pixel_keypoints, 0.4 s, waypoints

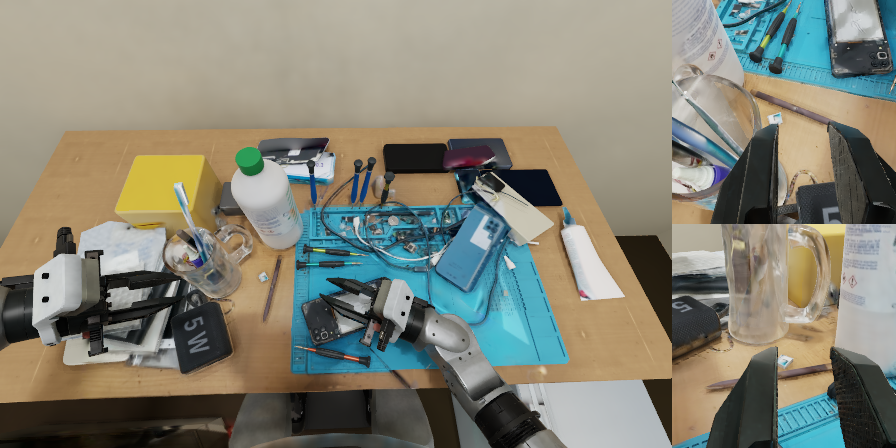R -9 97 407, -92 -35 17, 39 -81 44, 20. L -198 79 339, 77 -5 63, 32 89 -33, 20. Camera 501, 2 -46 -89

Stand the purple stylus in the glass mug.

R573651500488621495500579500 L274644597382684571392631565
